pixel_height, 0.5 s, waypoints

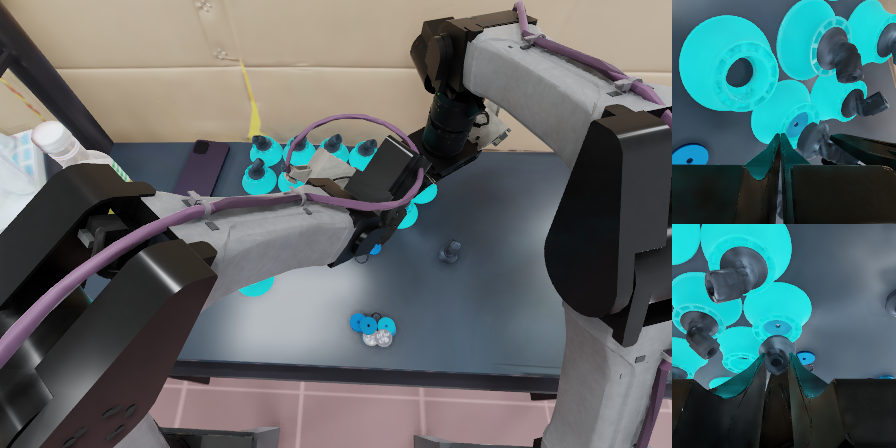R 108 510 317, -1 100 -1, 53 0 -85, 16. L 76 539 292, 14 78 61, 55 -58 60, 0. Camera 578, -2 89 45, 100 2 0

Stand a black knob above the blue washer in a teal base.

R412191057499500499493 L389213036499500501500
